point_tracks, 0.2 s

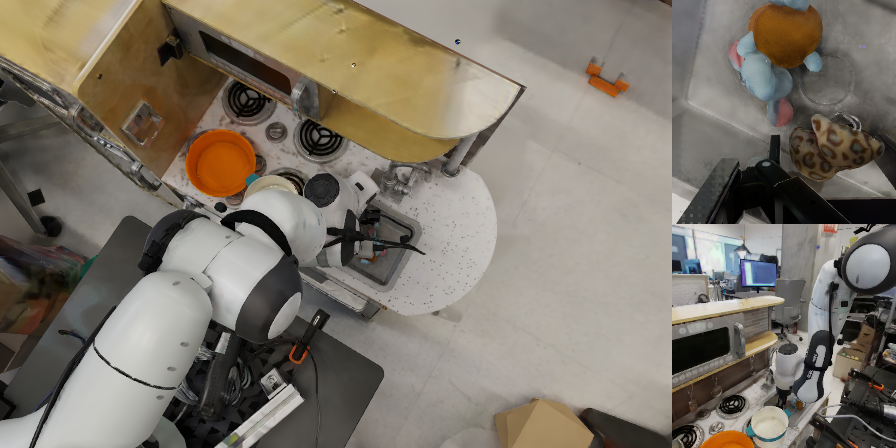R 53 -4 1376, 23 17 96, -97 -6 24, 71. Camera 1300, 0 -22 -97
0: (347.3, 212.6, 1.261)
1: (376.2, 223.2, 1.365)
2: (339.5, 221.1, 1.387)

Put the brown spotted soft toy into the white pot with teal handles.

0: (347.1, 212.5, 1.261)
1: (368.1, 222.6, 1.369)
2: (347.3, 221.5, 1.382)
